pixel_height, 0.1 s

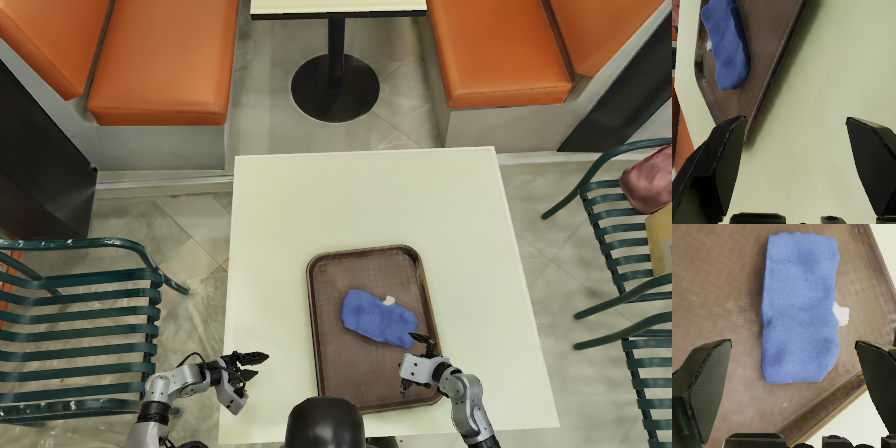R 178 1050 172, -51 68 53, 31 -44 85, 69. L -162 1068 141, 75 62 24, -48 76 -44, 59. Camera 1173, 1 91 42, 100 -1 0

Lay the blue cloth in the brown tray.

done
